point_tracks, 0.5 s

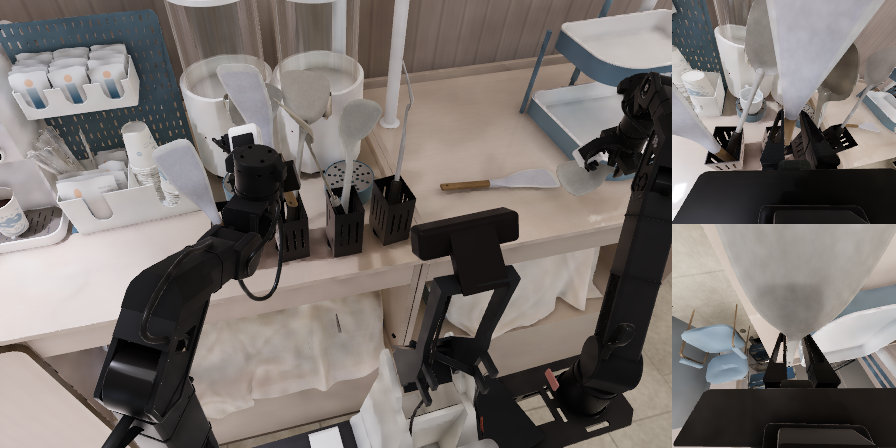R 619 -122 1009, 24 46 86, -18 -84 50, 21. L -108 -108 768, 0 -58 81, 97 -19 -13, 20. Camera 769, 0 -67 -74
0: (631.7, 135.2, 0.907)
1: (619.1, 176.4, 0.999)
2: (610.0, 161.9, 1.020)
10: (262.6, 198.2, 0.671)
11: (283.0, 157.7, 0.765)
12: (260.7, 162.5, 0.771)

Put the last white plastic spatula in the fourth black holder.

0: (601.9, 116.8, 0.828)
1: (570.8, 153.7, 0.937)
2: (570.1, 145.2, 0.944)
10: (264.5, 217.4, 0.705)
11: (279.6, 178.9, 0.803)
12: (268.9, 181.5, 0.806)
